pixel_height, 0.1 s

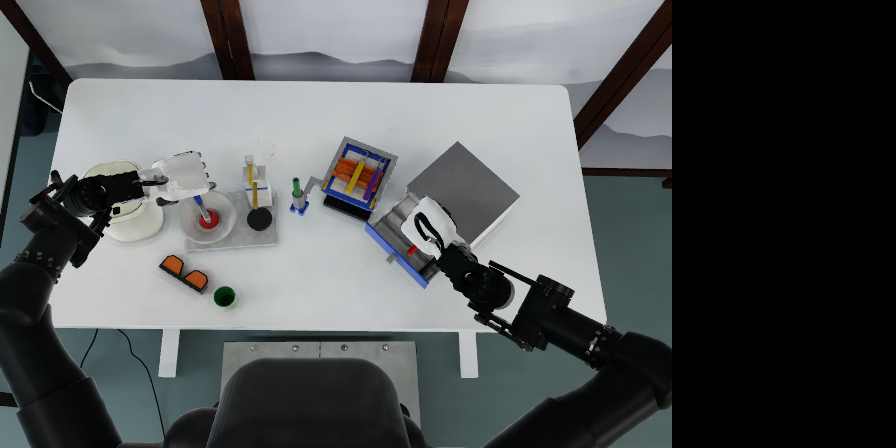R 187 1023 367, 0 100 0, -68 0 73, 11, tips -54 130 174, -62 167 193, -61 125 142, -81 131 131, -100 135 121. L -277 1020 457, 1 100 0, 92 0 40, 64, tips 43 97 194, 49 185 206, 49 121 147, 71 121 140, 92 120 134. Camera 1165, 1 93 36, 100 -1 0

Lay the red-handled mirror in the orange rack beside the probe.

R426237144500500500489t500500500m500500500 L192194145500500500503t500501500i500499500
